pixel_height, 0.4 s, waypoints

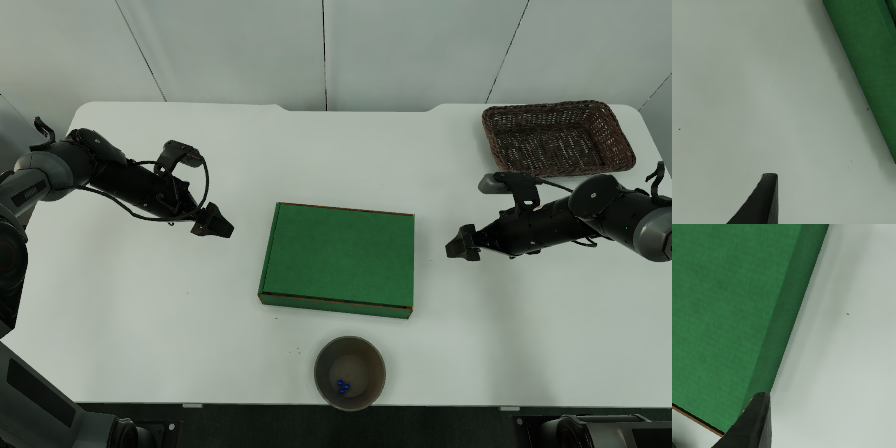R 237 617 300, -39 90 20, 91 34 24, 98. L -224 620 351, 49 87 6, 76 -40 -52, 99. Camera 750, 0 87 49, 100 0 0

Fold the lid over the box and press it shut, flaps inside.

done
